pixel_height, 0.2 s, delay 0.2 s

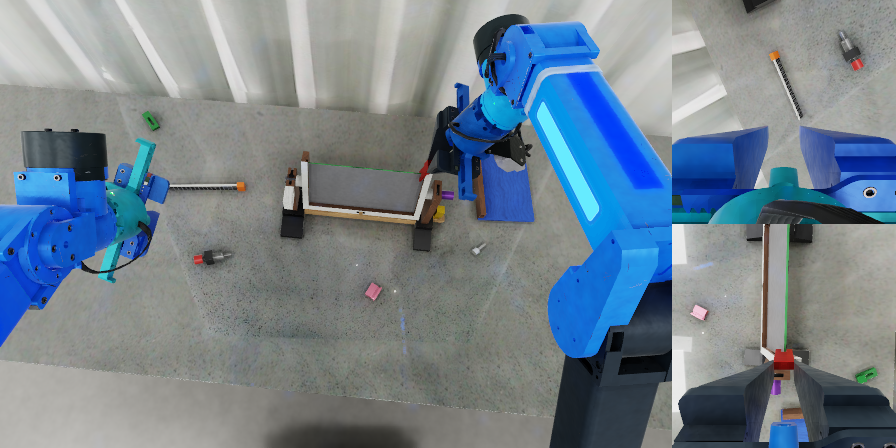R 144 559 328, -32 94 6, 8 -3 100, 17. L -238 517 242, 2 84 54, -38 50 -78, 26. Camera 750, 0 92 38, 100 0 0

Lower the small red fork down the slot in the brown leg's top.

R448165197495502488486 L157205233500500500499
